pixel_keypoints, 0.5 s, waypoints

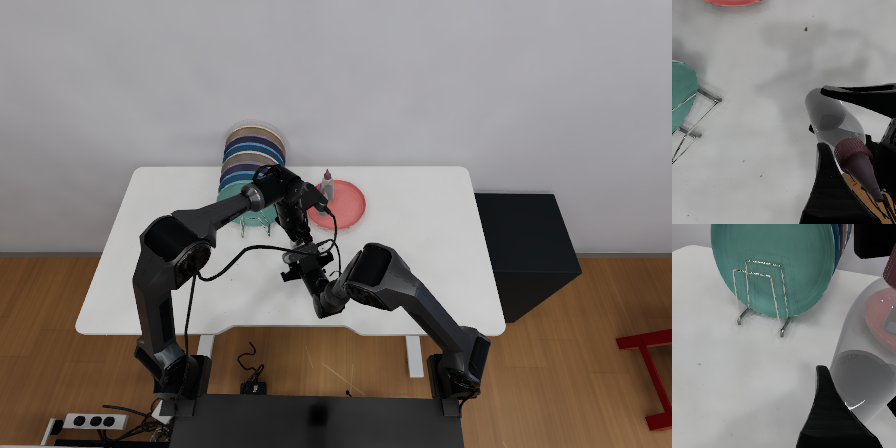R -104 77 1018, -40 -49 78, 90 -39 22, 37. L -106 30 946, 0 53 85, 62 66 -42, 34. Camera 1011, -1 -53 -85

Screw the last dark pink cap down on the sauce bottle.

R478579500460543505467539497 L455478502472512519449522484
